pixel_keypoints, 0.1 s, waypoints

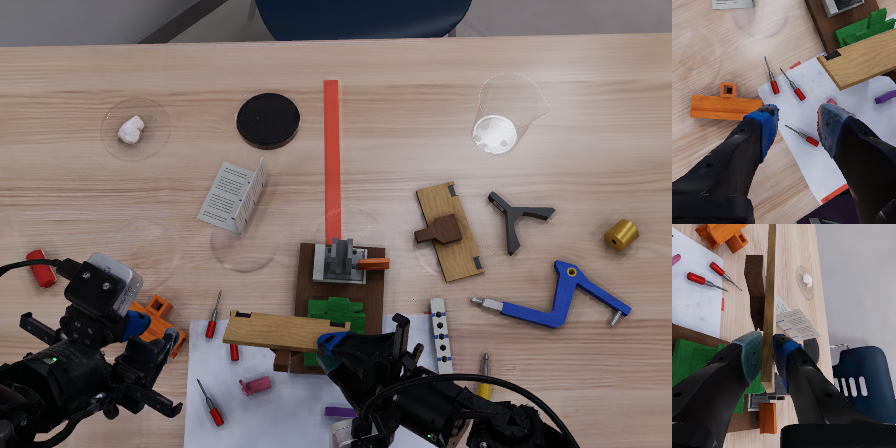R -13 122 687, -80 -36 47, 4 -82 -57, 6. L -166 99 645, 39 -19 90, 87 40 -29, 25. Camera 814, 0 -33 -94

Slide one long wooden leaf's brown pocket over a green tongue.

R624789499516713496516692502 L216757515336693507296655509
